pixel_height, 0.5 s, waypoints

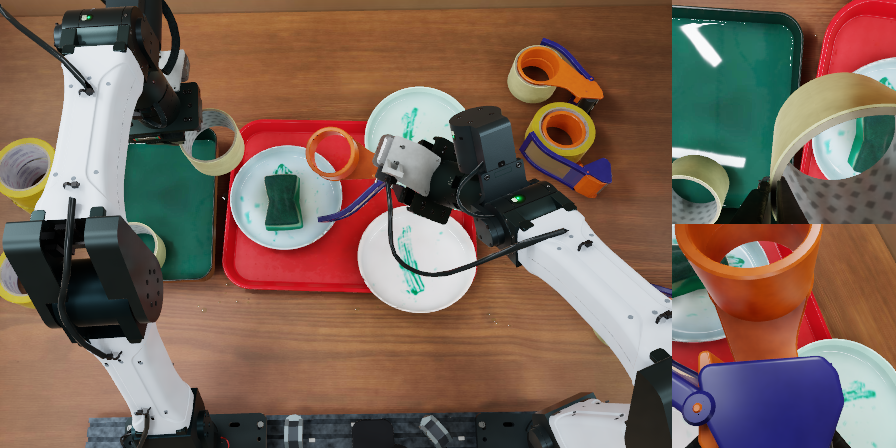R 81 732 332, -53 69 49, 36 -35 87, 39. L -234 711 379, 1 100 8, 100 -2 8, 4. Camera 890, -1 94 33, 100 2 0

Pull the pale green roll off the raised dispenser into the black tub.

R401177151500495504461 L155133155493492500496
